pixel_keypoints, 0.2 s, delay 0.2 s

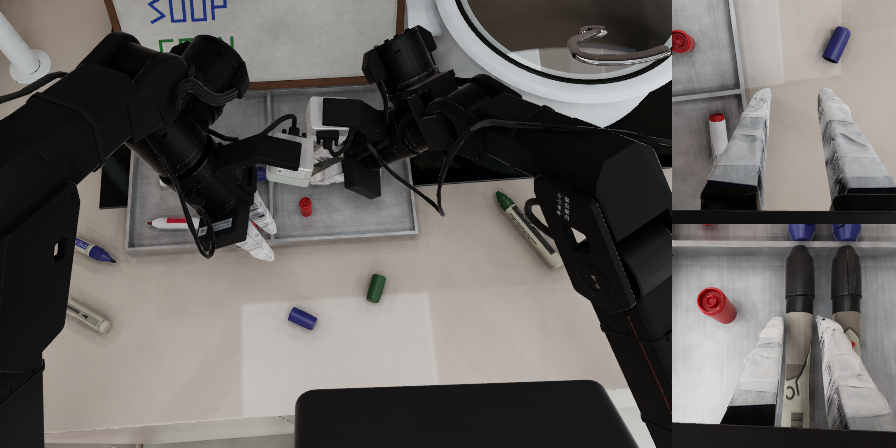R -25 -69 726, -75 24 61, -2 -94 34, 24. L -75 15 623, 44 53 72, -1 81 -59, 30. Camera 684, 0 -35 -94

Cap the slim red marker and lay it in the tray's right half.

R555374500479443501479401499 L363421500429552497433490502
